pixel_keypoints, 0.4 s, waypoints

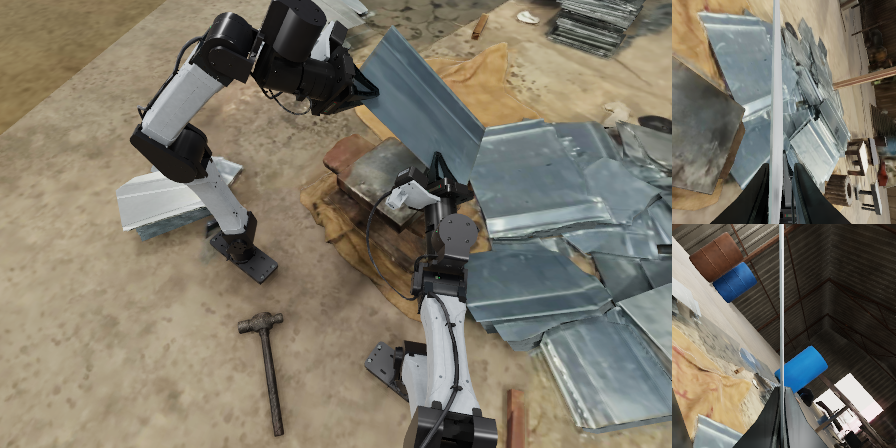R 188 -120 691, 1 -95 30, 52 -25 -82, 2. L 56 -223 632, 83 0 56, 54 -24 -81, 15. Camera 886, 0 -57 -82

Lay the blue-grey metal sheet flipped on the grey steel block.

R605493483598401469605396474 L472285504549291474517328536
